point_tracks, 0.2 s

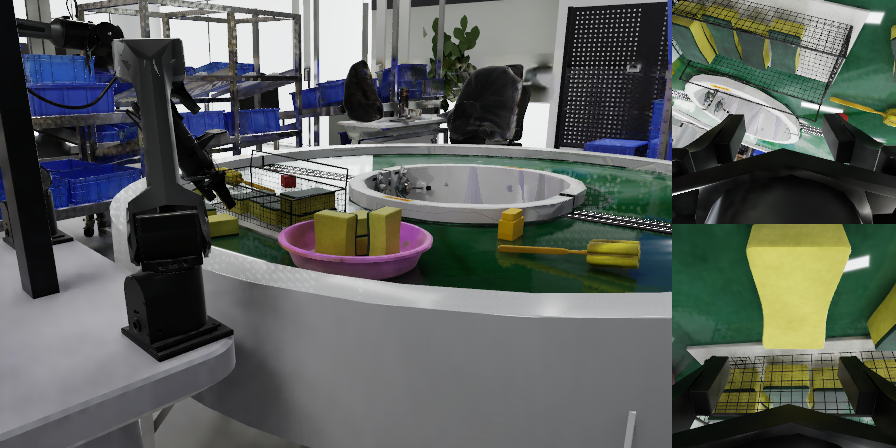R -241 -53 1188, 45 75 49, -56 -19 81, 85. L -339 -249 1301, 64 63 45, -65 12 75, 68. Camera 327, 0 -97 -25
0: (185.2, 151.0, 1.130)
1: (229.2, 202.5, 1.146)
2: (208.9, 194.6, 1.230)
10: (143.2, 73.5, 1.247)
11: (176.6, 118.1, 1.334)
12: (194.3, 107.9, 1.268)

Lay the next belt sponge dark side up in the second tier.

0: (183.3, 157.8, 1.132)
1: (225.2, 210.6, 1.147)
2: (205.3, 202.2, 1.231)
10: (143.2, 73.6, 1.247)
11: (176.4, 118.3, 1.335)
12: (194.4, 107.9, 1.267)
